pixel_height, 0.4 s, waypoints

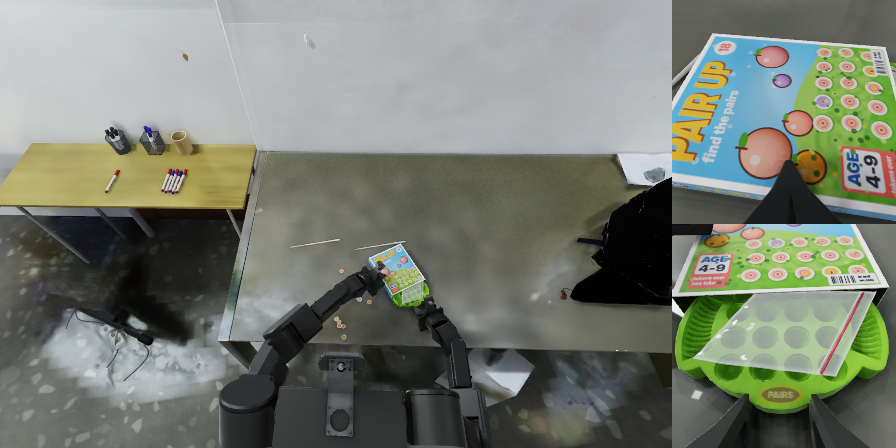R 287 1313 504, -35 53 77, 92 2 40, 35. L 159 1282 616, 71 52 48, 56 0 -83, 0. Camera 1330, -2 83 56, 100 2 0

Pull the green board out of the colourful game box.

R423316020501507499494
